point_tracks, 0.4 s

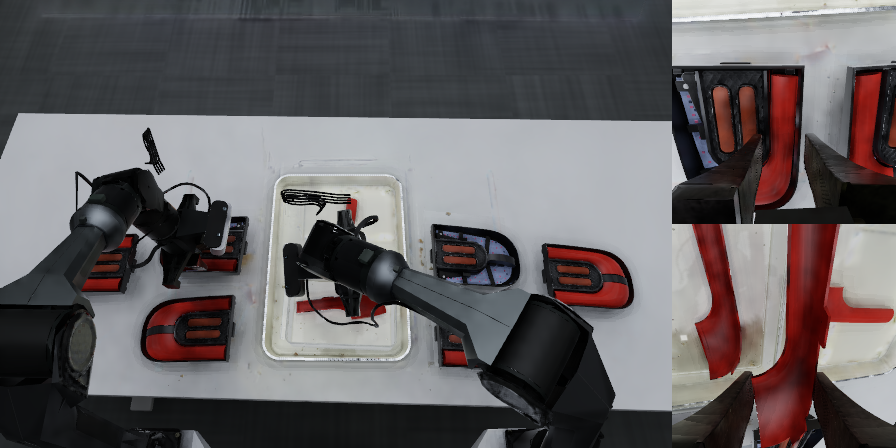R 33 70 800, 20 16 97, -9 -98 18, 44. L -233 55 829, 19 44 88, -8 90 -43, 31. Camera 856, -2 -43 -90
0: (342.3, 260.0, 0.684)
1: (357.5, 285.0, 0.794)
2: (353.7, 247.1, 0.806)
10: (166.7, 225.6, 0.724)
11: (198.6, 269.7, 0.818)
12: (204.5, 242.5, 0.840)

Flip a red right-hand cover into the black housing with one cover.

0: (347.2, 260.0, 0.678)
1: (358.7, 282.7, 0.790)
2: (356.4, 252.4, 0.799)
10: (167.3, 226.7, 0.719)
11: (200.9, 271.4, 0.813)
12: (205.9, 241.0, 0.837)
